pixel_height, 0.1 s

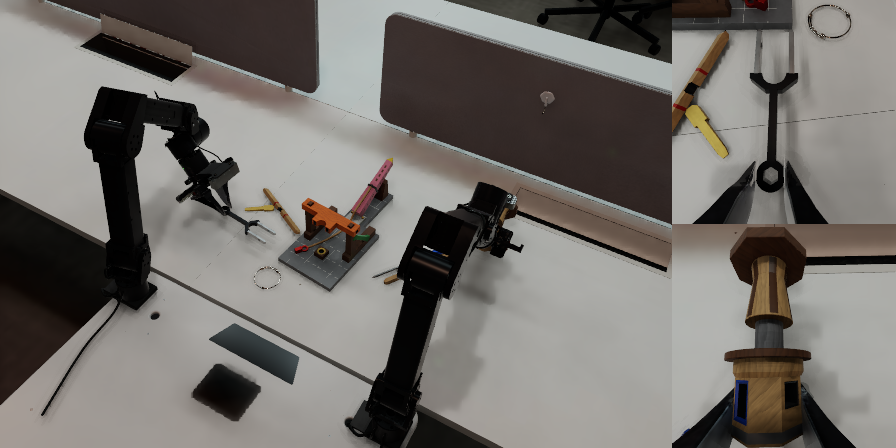R 331 1064 921, 32 77 55, 86 0 -51, 43. L -254 1079 1028, 51 76 -39, -61 0 -79, 22. Camera 1125, 0 74 67, 100 0 0

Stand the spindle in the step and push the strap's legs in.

R485238063500501500457 L224207046500500500478
